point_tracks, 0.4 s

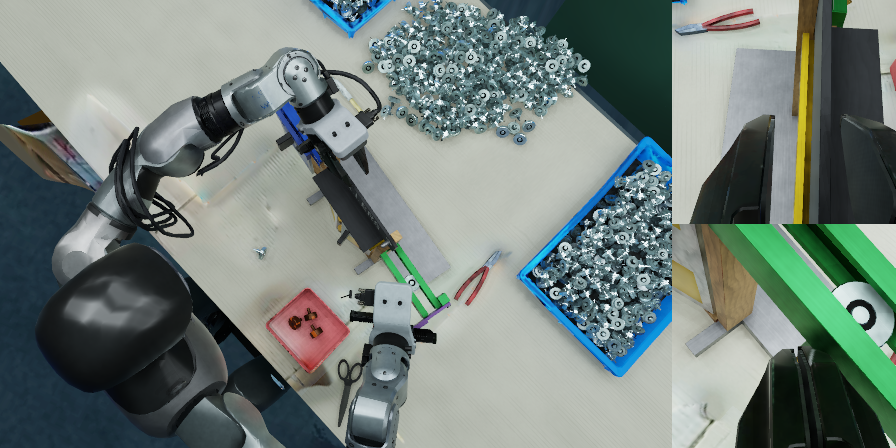R 94 107 833, 18 -56 81, 98 9 -16, 0. L 27 -71 774, 47 72 51, -80 59 -9, 24. Camera 1013, 0 -16 -99
0: (389.8, 353.0, 0.736)
1: (391.1, 293.4, 0.834)
2: (404.2, 294.8, 0.831)
10: (313.4, 104.2, 0.712)
11: (342.5, 183.4, 0.772)
12: (367.2, 165.4, 0.776)

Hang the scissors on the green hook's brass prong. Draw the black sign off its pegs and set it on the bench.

0: (378.8, 373.5, 0.706)
1: (386.1, 307.3, 0.802)
2: (399.6, 309.3, 0.798)
10: (315.0, 110.6, 0.709)
11: (341.1, 191.4, 0.766)
12: (366.8, 174.8, 0.770)
